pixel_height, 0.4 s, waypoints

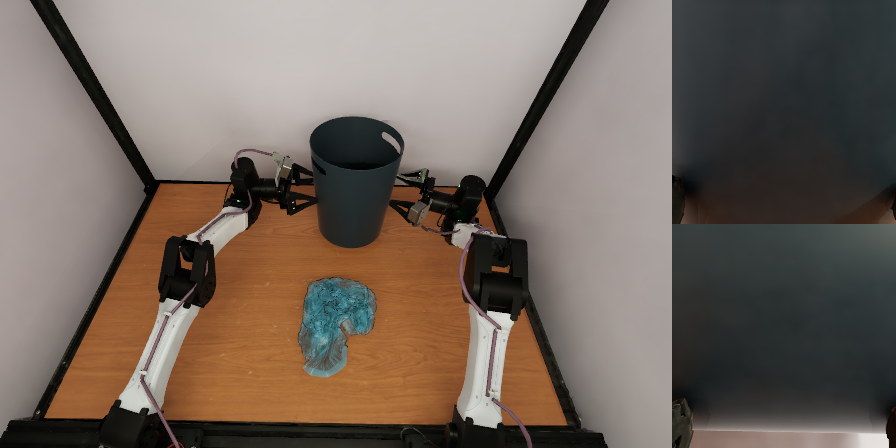R 170 631 624, -94 -3 34, 7 -99 11, 90. L -51 639 633, 100 -3 -3, -3 -11 -99, 90. Camera 811, 1 78 63, 100 -1 0

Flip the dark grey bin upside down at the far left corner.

R380185217459488506501 L302181220457503498500
